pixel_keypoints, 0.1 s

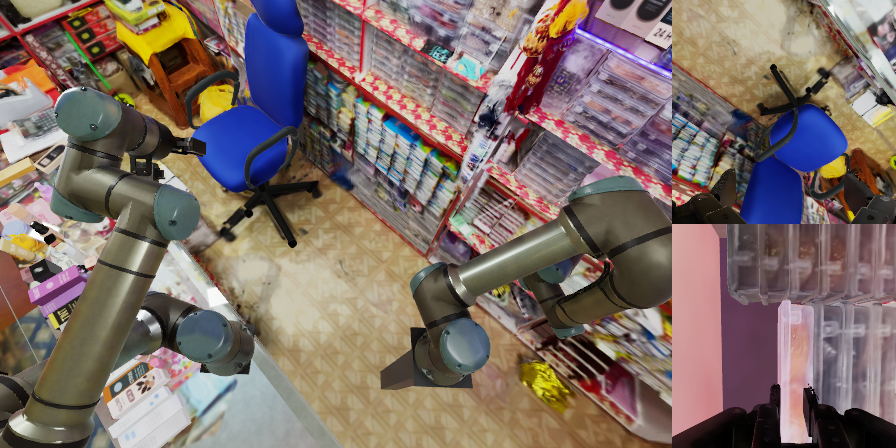R 805 -50 1058, 73 -57 39, -6 51 86, 21. L -357 -168 808, 0 -4 100, -100 -4 0, 88. Camera 1063, 1 -46 -89

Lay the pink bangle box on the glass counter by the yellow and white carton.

R746509500
